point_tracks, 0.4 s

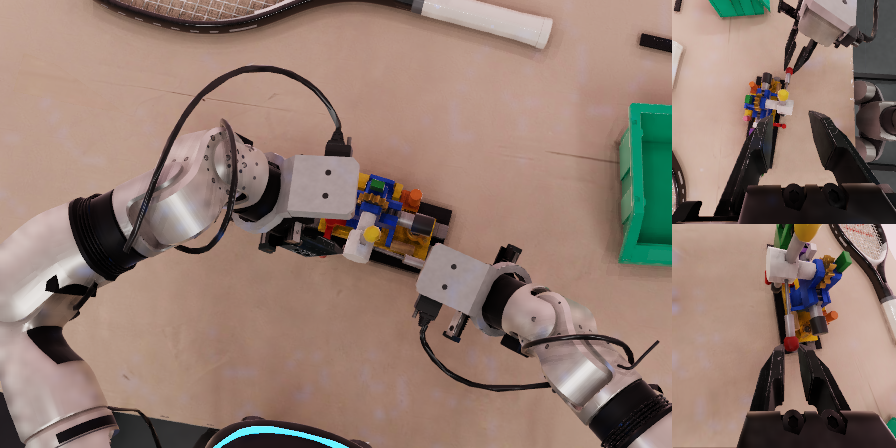R 107 49 872, -51 -24 82, 41 -91 -2, 14. L 0 3 787, 63 29 72, -11 95 -28, 38. Camera 936, 0 -28 -96
0: (517.3, 308.6, 0.774)
1: (431.3, 286.1, 0.873)
2: (444.6, 256.4, 0.872)
10: (246.7, 186.4, 0.700)
11: (332.7, 257.3, 0.778)
12: (339.7, 198.2, 0.795)

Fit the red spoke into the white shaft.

0: (516.5, 308.4, 0.773)
1: (432.3, 279.2, 0.872)
2: (440.2, 261.7, 0.871)
10: (246.8, 186.1, 0.700)
11: (332.7, 257.6, 0.778)
12: (339.8, 197.8, 0.795)
